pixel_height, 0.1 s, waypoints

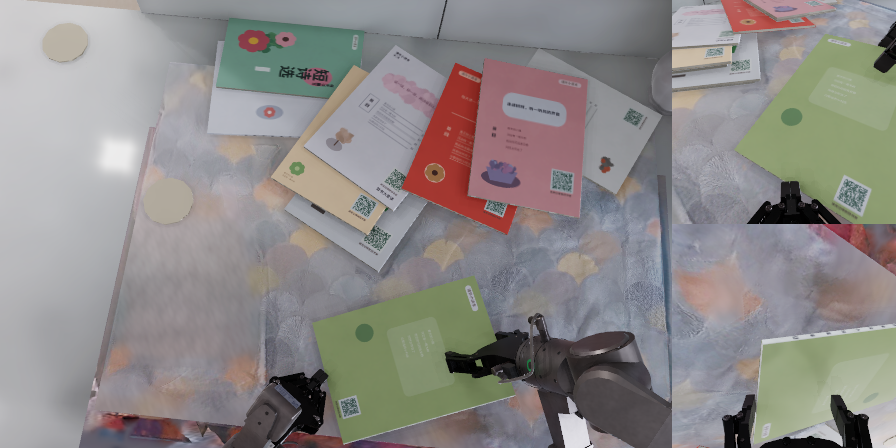R 189 912 148, -30 91 28, -91 -19 -37, 70. L -22 953 115, 59 45 68, 75 1 -66, 0. Camera 962, 0 94 34, 100 0 0

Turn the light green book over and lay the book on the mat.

R478351067486509541500 L322380007499501500500
